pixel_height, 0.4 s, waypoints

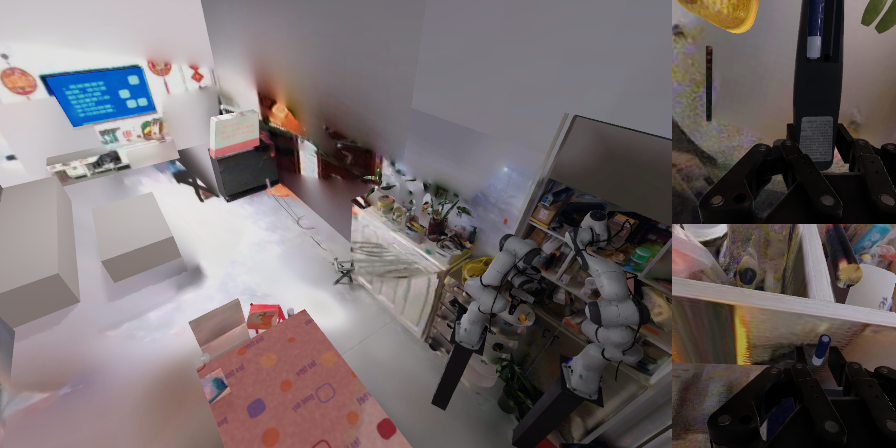R 1453 1212 1426, 40 82 41, -72 1 69, 28. L 1263 1793 1425, -2 100 2, -78 -3 62, 42. Camera 1805, 0 61 79, 100 0 0

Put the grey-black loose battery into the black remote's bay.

R581239594500500500472 L515303006499500501460
